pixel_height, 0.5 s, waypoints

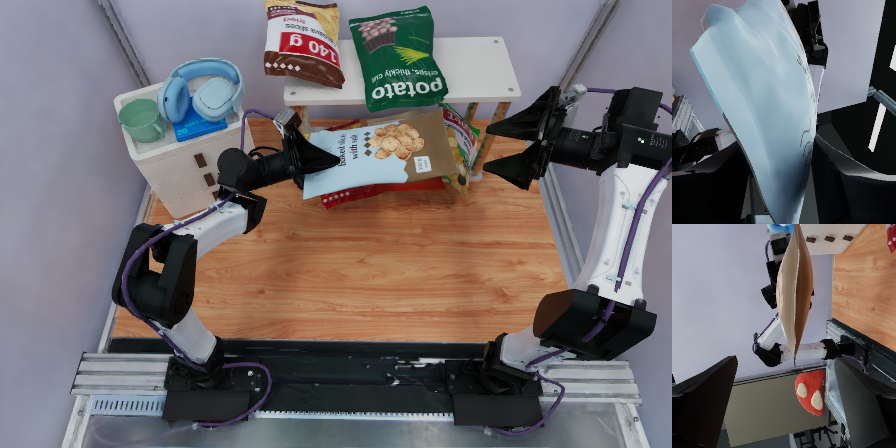R 251 525 456, -84 22 50, 21 98 -7, 83. L -7 601 481, 96 -25 16, -22 -96 -14, 48. Camera 953, -2 86 51, 100 2 0

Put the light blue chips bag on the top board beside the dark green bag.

R492147429498497506501 L336162369504499497494
